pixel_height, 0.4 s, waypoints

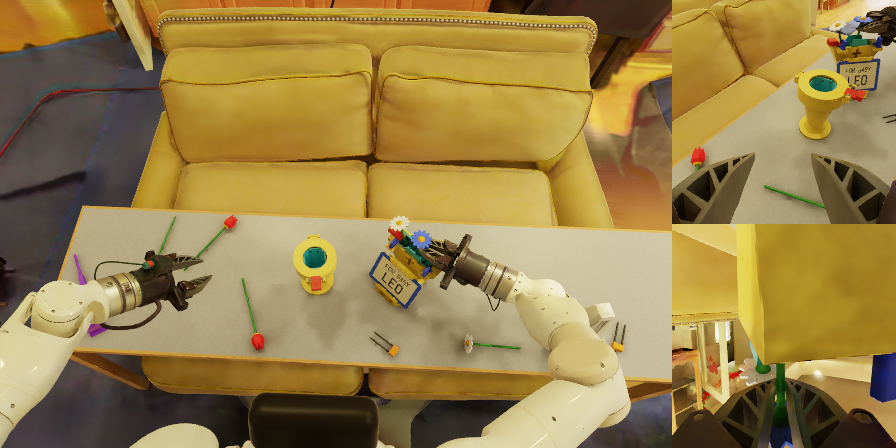R 196 1052 495, -86 5 50, -50 1 -87, 5. L -298 983 397, 65 58 49, 60 0 -80, 43. Camera 1450, -1 89 46, 100 1 0

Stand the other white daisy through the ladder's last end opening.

R423243399500499500512 L203272468500500500501
